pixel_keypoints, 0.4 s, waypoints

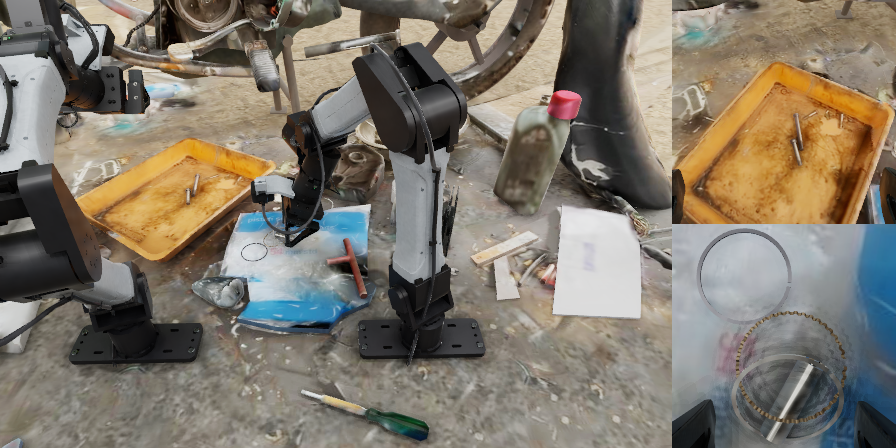R -94 11 909, -40 75 53, -17 -63 76, 67. L -371 -209 767, 1 -10 100, 100 -2 -1, 98. Camera 636, -1 -76 -65

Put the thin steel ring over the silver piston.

R475443508449535503453493512 L239293500
